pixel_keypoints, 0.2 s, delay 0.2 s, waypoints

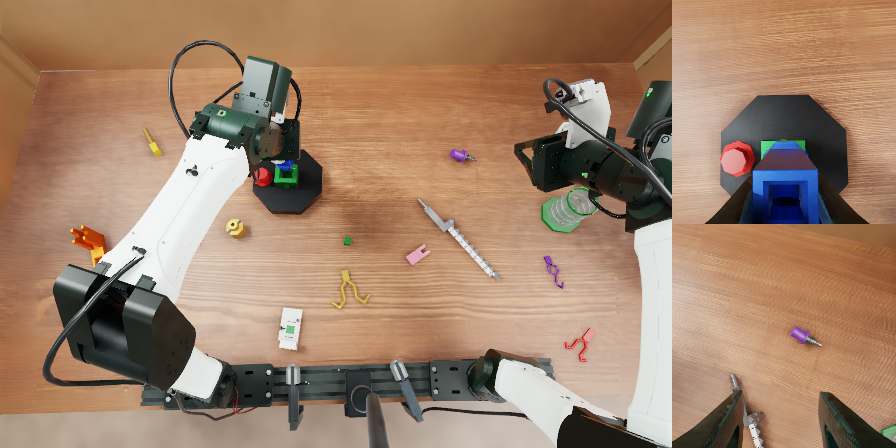R 298 -117 559, -22 -40 89, 96 -27 11, 37. L -109 -154 683, 2 -20 98, 100 2 -2, 26. Camera 785, -1 -32 -95

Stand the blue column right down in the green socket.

R759424523681403526712391522 L427385523450387520433387520
